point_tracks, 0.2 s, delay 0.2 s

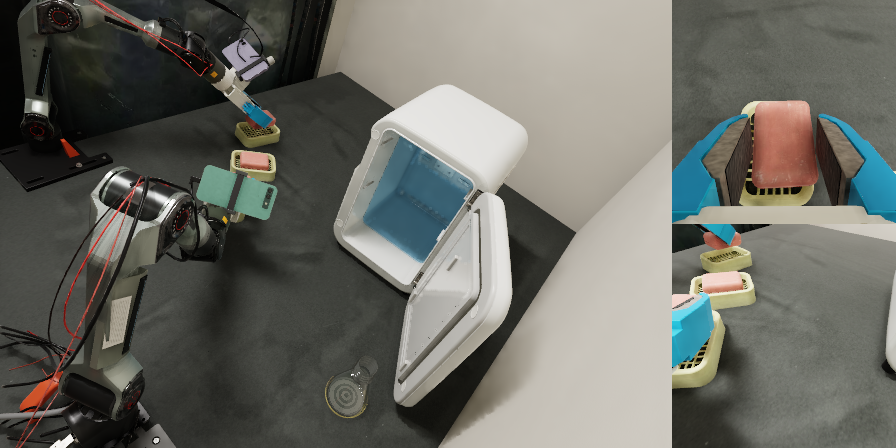R -238 -101 1012, 0 -42 91, 96 25 12, 52. L -224 -323 1238, 37 26 89, 60 67 -44, 55. Camera 786, 27 -67 -69
0: (226.4, 200.4, 0.903)
1: (223.4, 178.5, 1.008)
2: (252.7, 186.4, 1.016)
10: (237.4, 94.1, 1.131)
11: (267.5, 122.6, 1.222)
12: (254.5, 108.7, 1.255)

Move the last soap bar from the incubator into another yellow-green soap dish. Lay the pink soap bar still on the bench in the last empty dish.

0: (224.2, 194.3, 0.905)
1: (223.0, 172.5, 1.009)
2: (247.8, 179.1, 1.017)
10: (237.4, 90.7, 1.133)
11: (267.2, 117.7, 1.225)
12: (256.7, 106.7, 1.253)
